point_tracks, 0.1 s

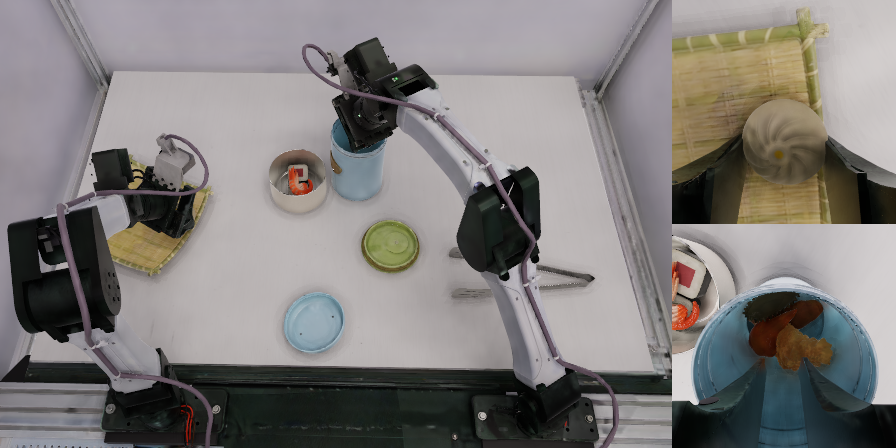R 45 -156 1027, -27 3 96, 86 -44 25, 23. L -306 -21 1066, 36 -15 92, 86 43 -26, 50. Camera 945, 0 -50 -87
0: (381.6, 129.6, 0.911)
1: (349.8, 146.4, 1.021)
2: (369.1, 137.4, 1.032)
10: (138.3, 222.3, 0.955)
11: (194.7, 220.8, 1.056)
12: (166.9, 205.6, 1.075)

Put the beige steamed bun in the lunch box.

0: (385.5, 123.2, 0.886)
1: (350.8, 136.6, 0.995)
2: (370.2, 127.7, 1.005)
10: (136.3, 213.0, 0.930)
11: (193.8, 211.8, 1.032)
12: (166.7, 196.9, 1.049)
